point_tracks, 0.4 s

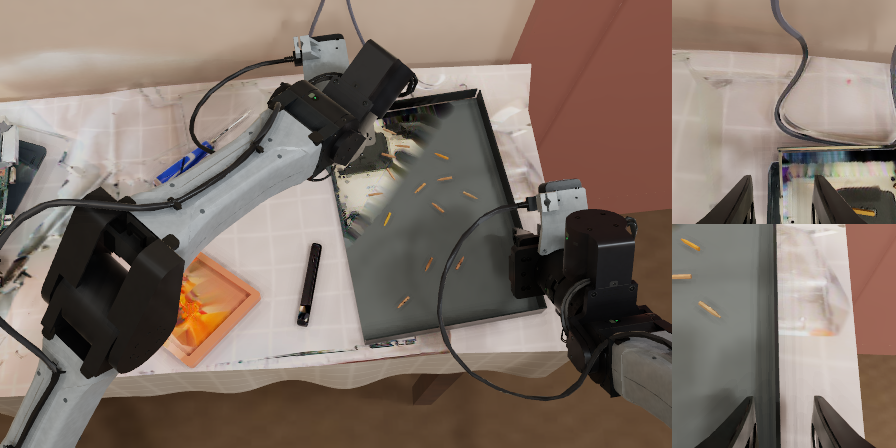R 241 13 883, -12 -43 90, 99 -16 6, 29. L -16 -141 910, -10 -27 96, 99 -16 6, 30. Camera 859, 2 -38 -93
0: (570.1, 283.0, 0.776)
1: (510.6, 237.7, 0.882)
2: (548.6, 231.6, 0.885)
10: (332.6, 128.0, 0.795)
11: (343.0, 111.6, 0.911)
12: (304.4, 117.5, 0.908)

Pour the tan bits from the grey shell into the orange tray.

0: (572.2, 278.0, 0.770)
1: (510.6, 228.2, 0.872)
2: (549.3, 221.7, 0.875)
10: (332.7, 133.9, 0.807)
11: (339.9, 118.2, 0.924)
12: (302.2, 123.6, 0.919)
